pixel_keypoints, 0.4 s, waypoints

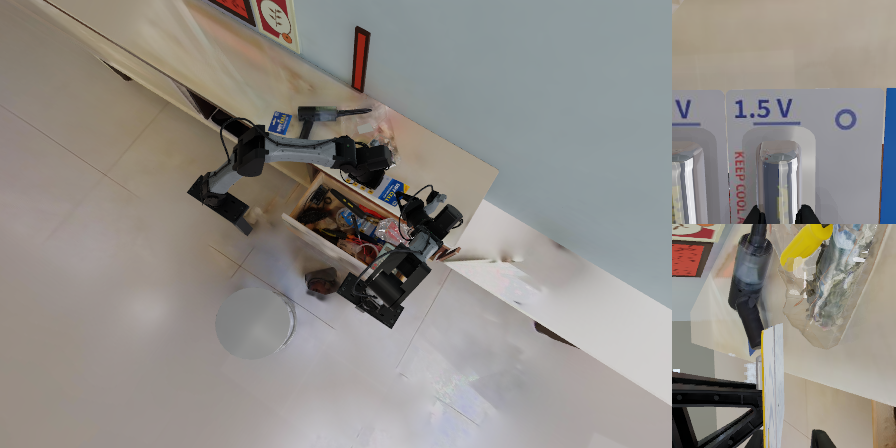R 202 -88 1197, -47 -71 52, 27 44 85, 15. L 126 -135 1222, 42 21 88, 76 45 -47, 11. Camera 1690, 0 -26 -97

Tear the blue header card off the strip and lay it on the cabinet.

R586499500563456506564461495 L522418496539439498534435494
